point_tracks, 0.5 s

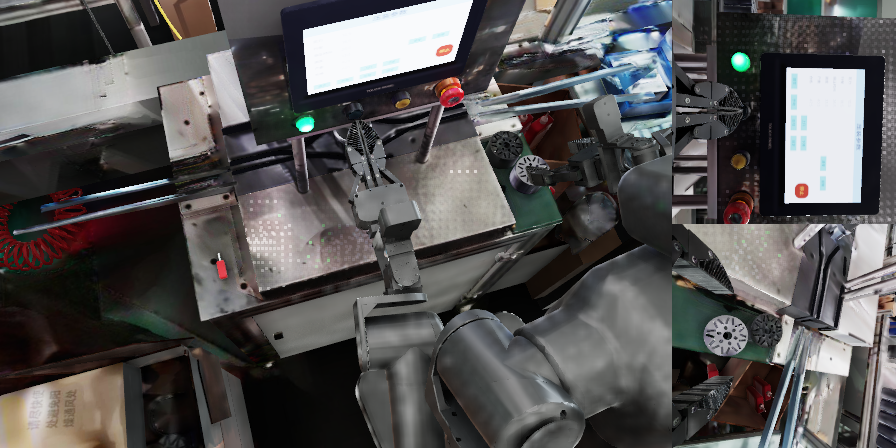R 437 -135 1095, -32 -18 93, 86 -47 20, 105. L 35 -148 829, -24 -94 24, 97 -23 9, 0. Camera 1423, 0 -38 -93
0: (589.6, 163.4, 0.983)
1: (521.7, 172.7, 1.082)
2: (568.4, 145.9, 1.108)
10: (378.4, 201.0, 0.800)
11: (364.4, 129.0, 0.830)
12: (352.2, 131.7, 0.828)

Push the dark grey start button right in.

0: (589.5, 163.3, 0.983)
1: (521.7, 172.6, 1.082)
2: (568.3, 145.9, 1.108)
10: (376.3, 190.6, 0.804)
11: (362.7, 119.1, 0.833)
12: (350.5, 121.8, 0.831)
